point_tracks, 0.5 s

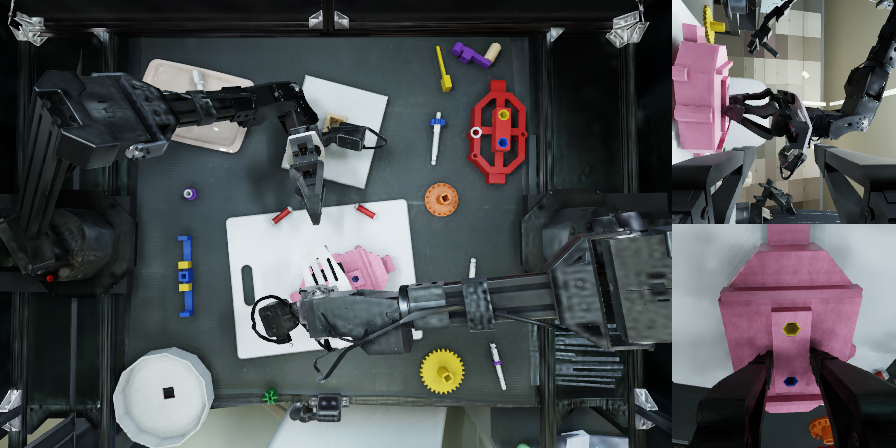R 8 110 627, 9 3 100, -38 -92 6, 28. L -34 -17 575, 26 93 -24, 1 -25 -97, 51. Camera 701, 1 -3 -100
0: (334.4, 297.6, 0.507)
1: (345.5, 297.9, 0.625)
2: (335.4, 273.0, 0.628)
10: (297.9, 149.2, 0.603)
11: (314.1, 207.5, 0.540)
12: (316.4, 219.6, 0.609)

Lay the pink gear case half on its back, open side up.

0: (343.5, 318.4, 0.483)
1: (340.3, 290.2, 0.602)
2: (336.0, 280.1, 0.598)
10: (297.8, 149.3, 0.603)
11: (314.0, 207.6, 0.540)
12: (316.3, 219.6, 0.609)
